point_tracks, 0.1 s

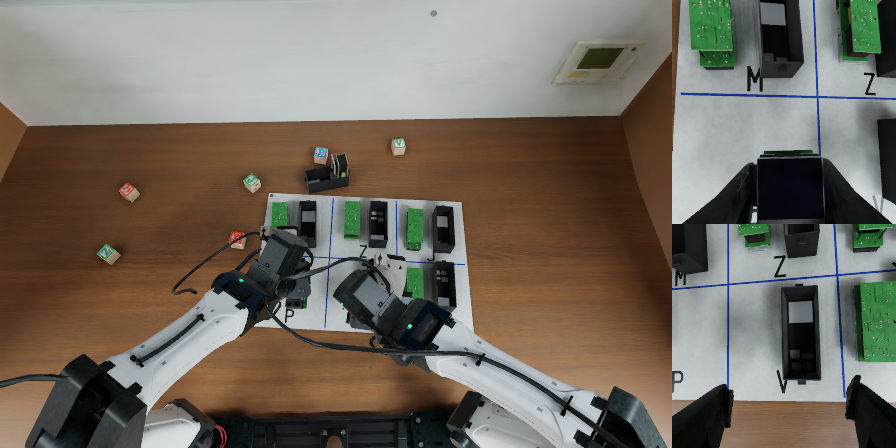R 74 143 797, -8 -7 99, 99 15 9, 69. L -78 94 850, 19 -7 98, 98 -4 -19, 35. Camera 899, 0 -45 -89
0: (387.9, 318.4, 0.677)
1: (352.2, 296.6, 0.793)
2: (398.0, 302.7, 0.801)
10: (277.9, 283.4, 0.732)
11: (310.3, 270.5, 0.844)
12: (284.2, 271.1, 0.855)

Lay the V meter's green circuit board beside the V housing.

0: (402.0, 312.4, 0.683)
1: (344.8, 288.6, 0.777)
2: (397.6, 300.2, 0.816)
10: (266.9, 269.1, 0.728)
11: (314.8, 253.8, 0.819)
12: (298.7, 257.3, 0.840)
